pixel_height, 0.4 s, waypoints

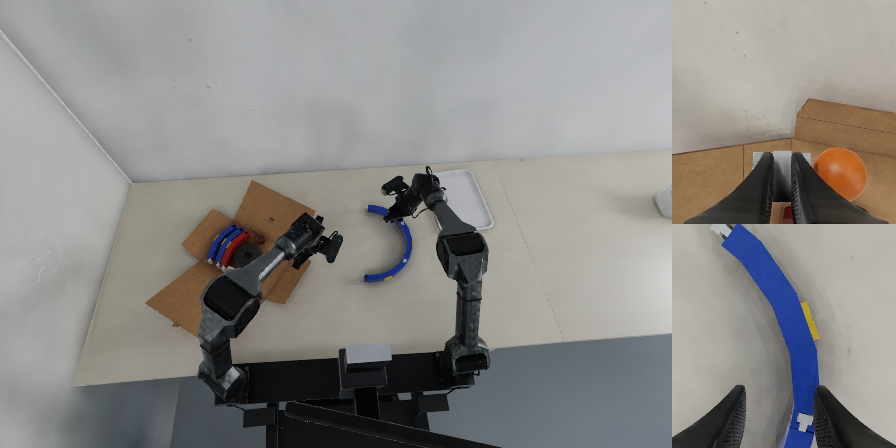R 205 1003 590, -20 97 11, 79 9 61, 39. L -84 944 444, -8 97 23, -41 18 -89, 10. Camera 1070, 0 87 49, 100 0 0

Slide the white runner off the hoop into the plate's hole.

R408229074484552490506 L272249079504500556490
